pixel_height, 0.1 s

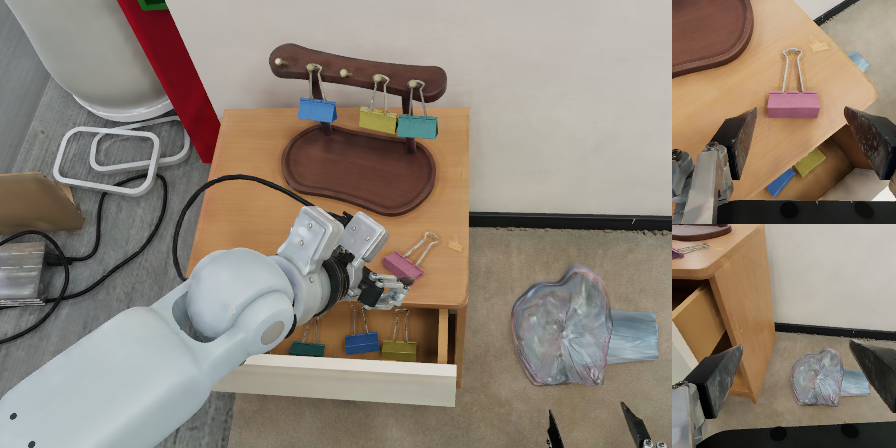R 189 845 209, -6 39 92, 100 -1 7, 84. L -34 786 387, 44 77 47, 74 -2 -67, 67. Camera 1285, -12 86 50, 99 13 0

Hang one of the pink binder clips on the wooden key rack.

R584403452496498498493 L386267497497501503501
